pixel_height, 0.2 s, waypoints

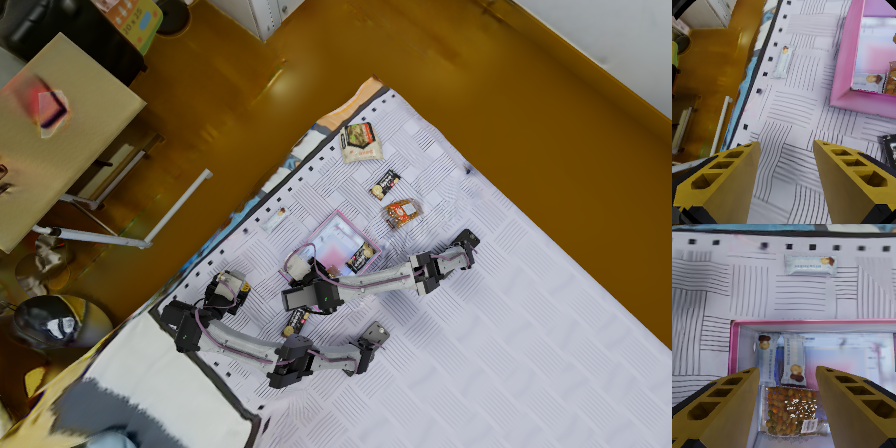R -108 969 -33, -37 87 33, 66 0 75, 57. L -307 922 -65, 18 80 57, 88 13 -46, 54. Camera 1085, 0 99 12, 100 0 0

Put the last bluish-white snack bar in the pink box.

R311260175501489499522 L239274156500504501501
